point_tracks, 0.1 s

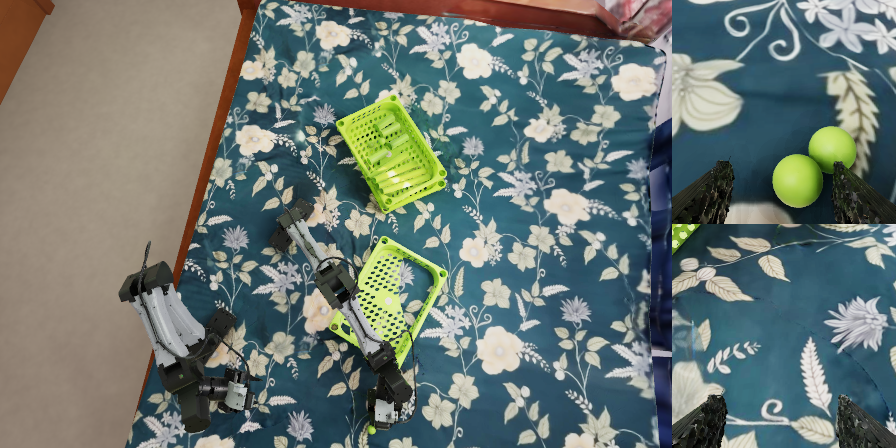R -224 466 1020, 76 30 58, -14 94 -30, 55. L 138 605 1111, -9 98 20, -99 -10 5, 51. Camera 1265, 0 -29 -96
0: (214.9, 388.9, 0.951)
1: (258.6, 376.3, 1.031)
2: (252.9, 405.3, 1.009)
10: (386.0, 387.7, 1.087)
11: (369.8, 421.1, 1.113)
12: (393.0, 424.0, 1.110)

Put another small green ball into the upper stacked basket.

0: (215.0, 389.0, 0.951)
1: (258.6, 376.2, 1.031)
2: (252.9, 405.4, 1.009)
10: (383.4, 388.9, 1.093)
11: (367.7, 421.5, 1.122)
12: (391.0, 423.5, 1.121)
